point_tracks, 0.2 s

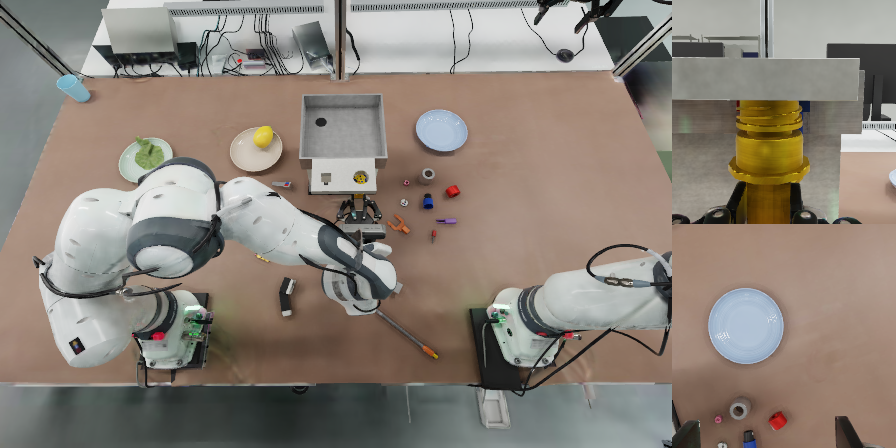R 499 -446 639, -2 30 95, 97 24 -6, 84. L 69 -94 856, -1 -94 35, 100 -1 -1, 26. Camera 937, -1 -35 -94
0: (605.4, -34.9, 0.525)
1: (533.1, 22.7, 0.643)
2: (579.7, 31.8, 0.636)
10: (360.3, 230.6, 0.815)
11: (366.5, 193.1, 0.856)
12: (351.2, 193.3, 0.856)

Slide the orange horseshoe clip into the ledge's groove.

0: (605.4, -35.0, 0.525)
1: (533.1, 22.6, 0.642)
2: (579.7, 31.8, 0.636)
10: (360.6, 230.9, 0.812)
11: (362.5, 193.3, 0.854)
12: (355.8, 193.4, 0.854)
